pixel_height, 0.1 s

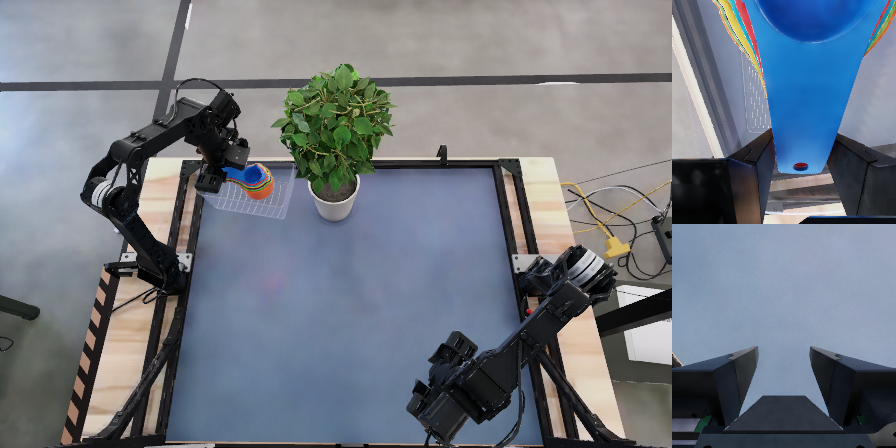R 183 918 76, -25 94 22, 59 -3 81, 46. L -304 922 570, 1 100 0, -18 0 -98, 32. Camera 1025, -1 91 42, 100 1 0

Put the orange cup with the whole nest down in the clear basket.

R425371107500500500500 L227180077500500500468
